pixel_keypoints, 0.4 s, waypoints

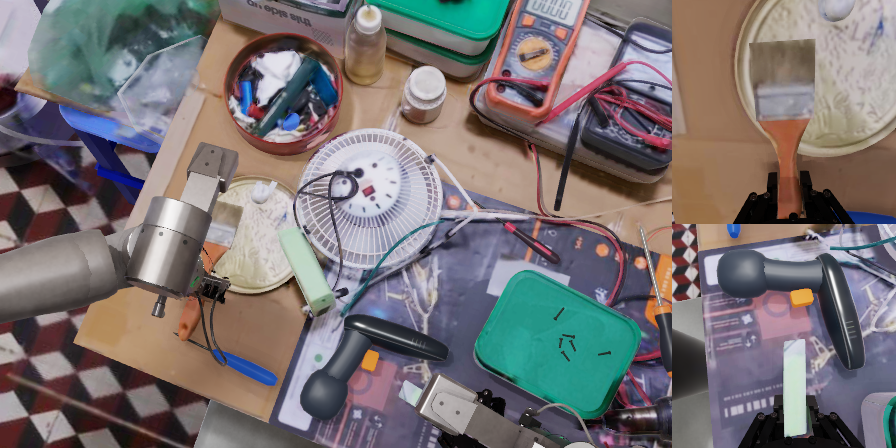R 134 227 1036, -43 -6 90, 51 -84 19, 21. L -170 83 1081, 0 24 97, 96 26 -6, 20. Camera 1097, 0 -23 -97

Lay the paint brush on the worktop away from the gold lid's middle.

R677828469609795474616772470 L339567485364596487348590486
